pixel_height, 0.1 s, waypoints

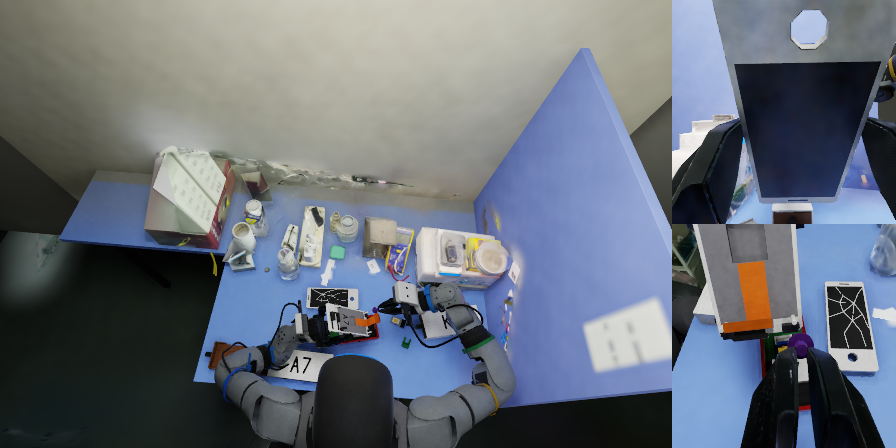R 131 852 240, -85 53 -3, 0 5 100, 6. L 34 825 202, 85 -52 12, 13 0 -99, 64. Camera 1026, 1 87 50, 100 -2 0

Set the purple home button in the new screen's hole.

R370309243502489542495 L345321201500500500488
